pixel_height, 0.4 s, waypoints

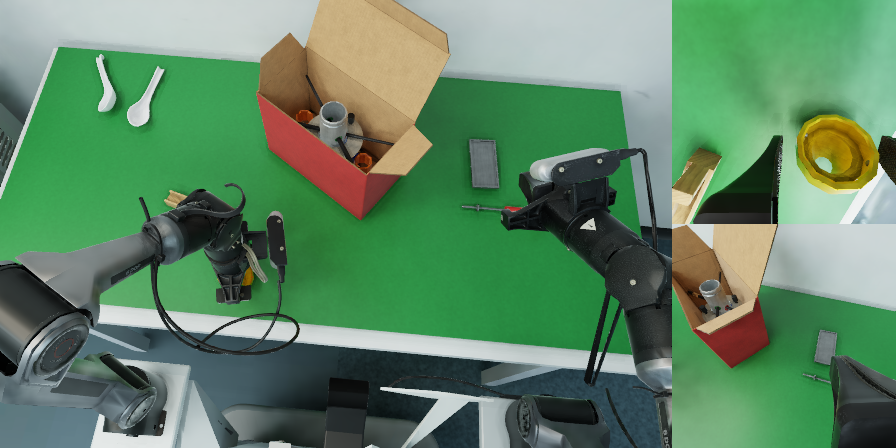R 265 607 308, -21 57 79, 97 0 26, 0. L -160 822 248, 0 100 0, 11 0 -99, 80. Camera 861, 0 93 38, 100 0 0

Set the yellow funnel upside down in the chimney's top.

R530183254 L234282024494502506460
